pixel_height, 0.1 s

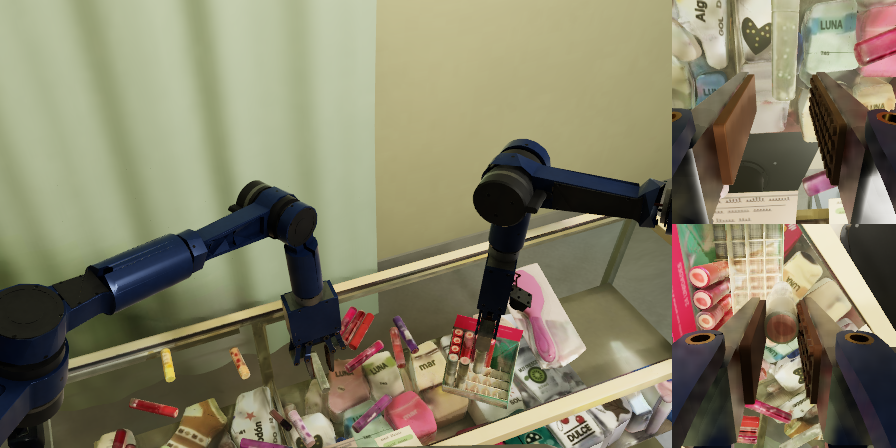R 221 770 622, -1 100 -2, -32 -2 -95, 16. L -42 875 649, 6 100 2, 94 -6 34, 27. Camera 936, -1 65 76, 100 2 0

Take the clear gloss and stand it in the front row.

R484340158500501500494 L321367059500501500501
